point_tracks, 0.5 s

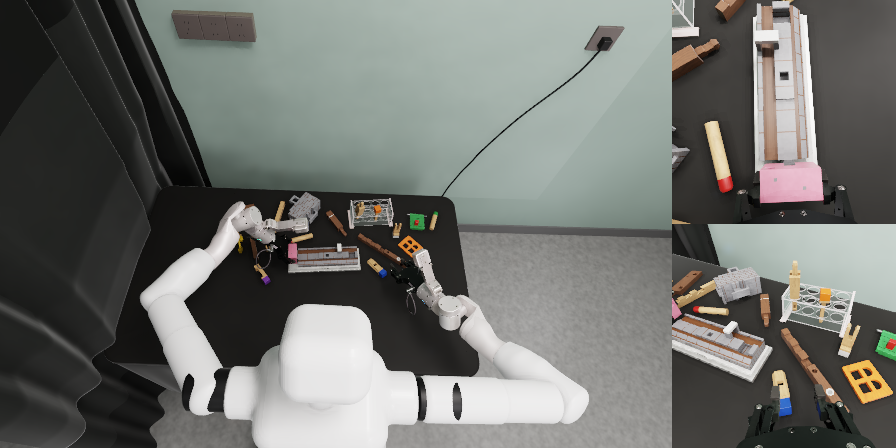R 207 136 1301, -44 -45 78, 88 -39 27, 35. L -157 101 1384, 47 45 76, 6 84 -53, 56. Camera 1309, 3 -53 -85
0: (420.8, 286.3, 1.208)
1: (391.7, 268.8, 1.293)
2: (405.7, 261.8, 1.308)
10: (271.0, 238.4, 1.293)
11: (291.2, 262.6, 1.364)
12: (291.3, 243.5, 1.404)

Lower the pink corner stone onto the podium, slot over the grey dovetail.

0: (420.8, 286.3, 1.208)
1: (391.6, 268.9, 1.293)
2: (405.8, 261.8, 1.309)
10: (270.8, 238.2, 1.297)
11: (291.2, 262.2, 1.368)
12: (291.3, 243.6, 1.408)
